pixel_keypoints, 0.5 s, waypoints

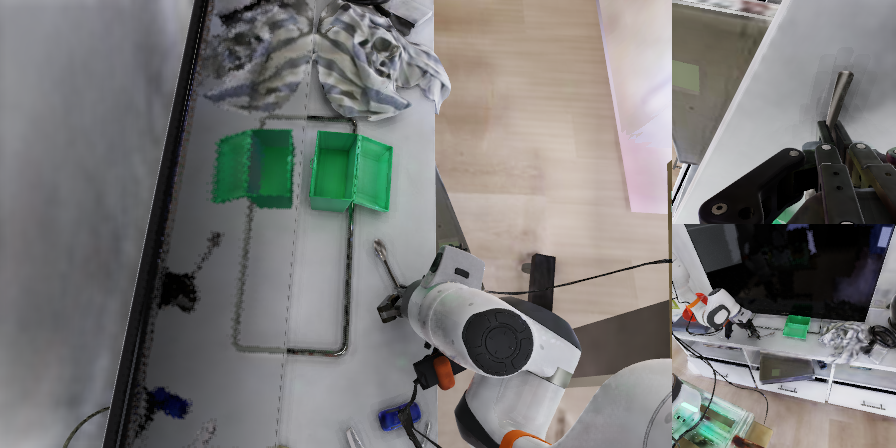R 115 118 817, -16 -1 99, -91 39 -14, 6. Camera 828, 1 -35 -94

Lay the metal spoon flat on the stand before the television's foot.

R588616510570596508560602509
